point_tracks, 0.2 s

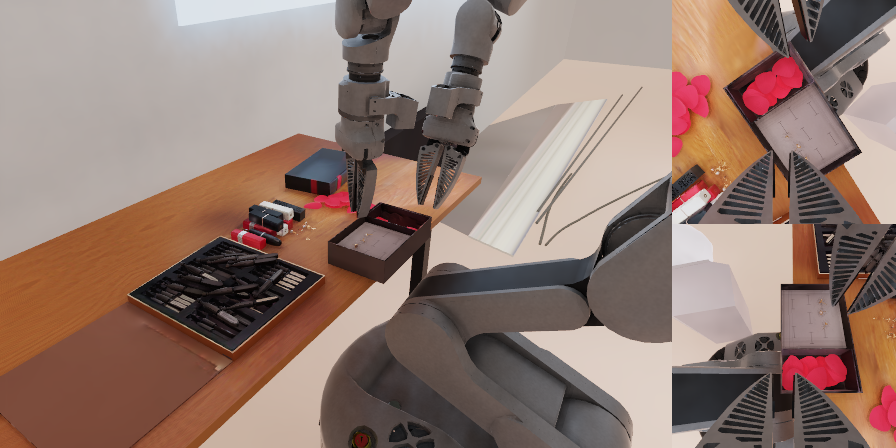R 181 -47 964, -24 96 14, -83 -28 49, 23. L 43 -31 923, -2 86 52, 39 48 -79, 17. Camera 516, 0 -87 -49
0: (446.8, 138.5, 0.947)
1: (440.4, 202.6, 0.953)
2: (419.7, 196.8, 0.975)
10: (362.1, 146.5, 0.861)
11: (363.5, 212.0, 0.908)
12: (354.9, 202.8, 0.937)

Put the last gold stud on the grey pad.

0: (447.4, 136.4, 0.945)
1: (441.1, 200.7, 0.951)
2: (420.2, 195.0, 0.973)
10: (353.6, 139.3, 0.859)
11: (355.6, 205.1, 0.907)
12: (347.2, 195.8, 0.937)
